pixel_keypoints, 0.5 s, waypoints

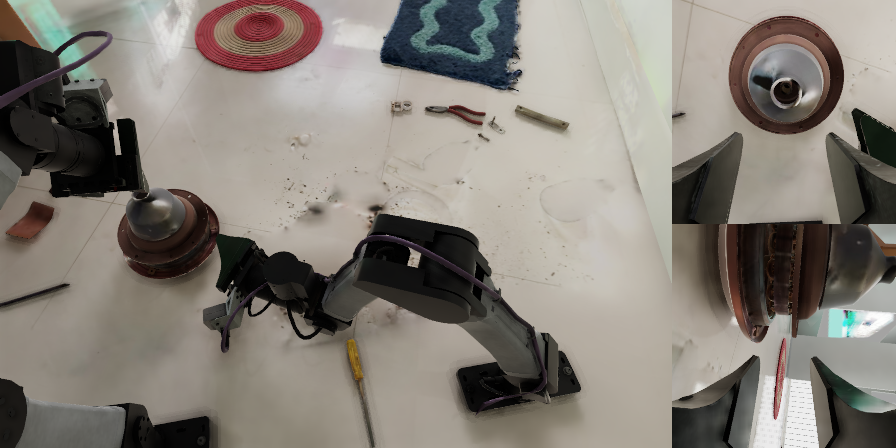R -212 46 713, -91 -28 31, -10 -57 -82, 41. L -340 -59 589, -7 -3 100, 99 -10 6, 67. Camera 704, 0 -53 -85

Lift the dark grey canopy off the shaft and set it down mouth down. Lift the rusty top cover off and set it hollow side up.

R442562498391543490381520495 L238434500313441500260448501
